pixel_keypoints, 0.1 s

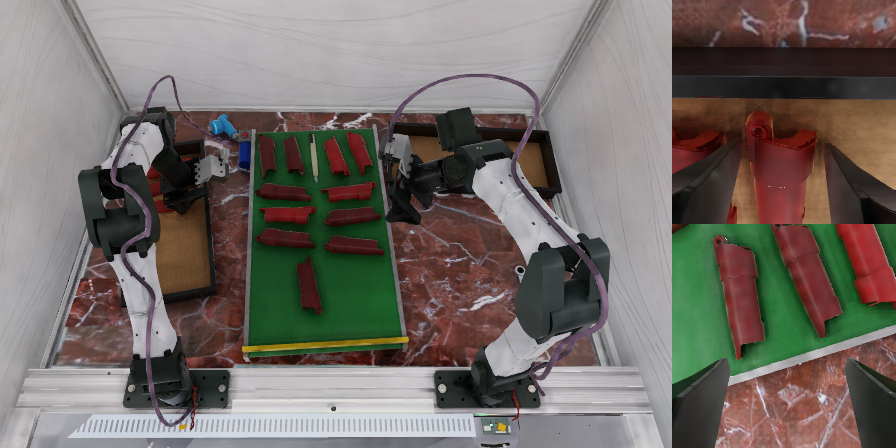R 116 -48 934, -75 18 64, 23 -83 51, 73. L -364 -57 1105, 23 48 85, 18 84 -52, 50. Camera 952, 1 -51 -86

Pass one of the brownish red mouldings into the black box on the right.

R609445500553495498560437502 L322418493349482492349443496
